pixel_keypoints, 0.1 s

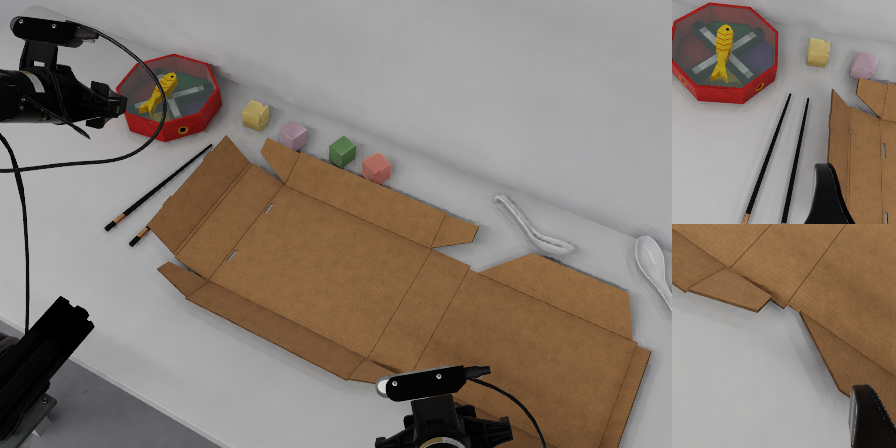R 124 221 904, 14 -11 98, 97 -20 -16, 25. L -298 -157 989, 35 -12 93, 92 22 -32, 47. Camera 984, 0 -61 -79

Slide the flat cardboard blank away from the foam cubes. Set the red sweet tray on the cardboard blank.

R599827507583782506616769507 L213274516296296517256284514
